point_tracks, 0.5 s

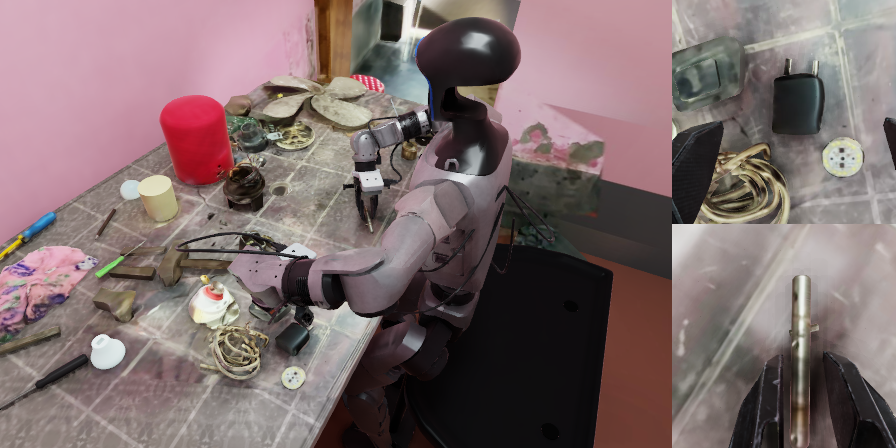R 76 -20 1107, 7 97 24, -99 9 -10, 19. L -83 149 805, 21 49 85, 79 42 -44, 81. Camera 769, 0 -72 -69
0: (365.2, 165.2, 1.079)
1: (375.9, 214.7, 1.109)
2: (359.8, 216.2, 1.105)
10: (265.0, 283.7, 0.704)
11: (310.8, 325.1, 0.783)
12: (267.1, 296.0, 0.828)

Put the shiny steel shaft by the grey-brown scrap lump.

0: (365.9, 160.5, 1.070)
1: (373.1, 210.8, 1.100)
2: (364.8, 211.6, 1.098)
10: (265.0, 283.8, 0.704)
11: (311.0, 325.3, 0.783)
12: (266.8, 295.9, 0.828)
